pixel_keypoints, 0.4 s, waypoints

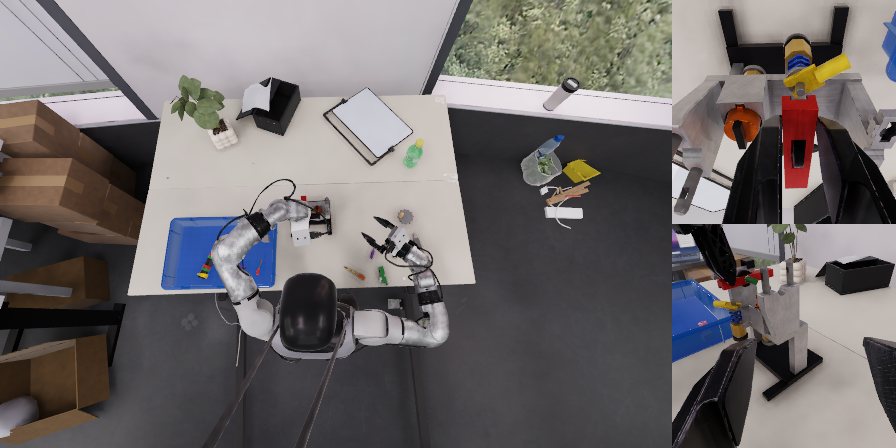R 106 9 899, -78 -57 24, 62 -74 26, 59. L -100 -22 919, 0 4 100, -100 7 0, 18. Camera 1053, 1 -30 -95

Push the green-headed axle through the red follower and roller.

R567539500526521499543488501 L464486520464491517472490518
